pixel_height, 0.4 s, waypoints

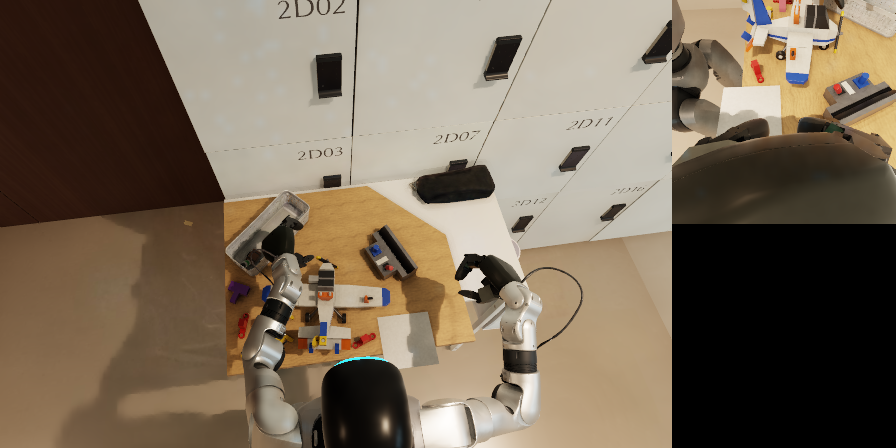R 271 919 336, -76 64 -6, -8 1 100, 23, tips -29 68 130, -28 98 125, -56 43 54. L -81 994 480, 54 75 37, -38 -18 91, 69, tips 11 43 131, 8 121 134, 43 42 58. Camera 1115, 0 88 47, 100 0 0

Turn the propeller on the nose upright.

R461285196500500500506t500501500i500499500 L308244095500500501505t500502500i500499500
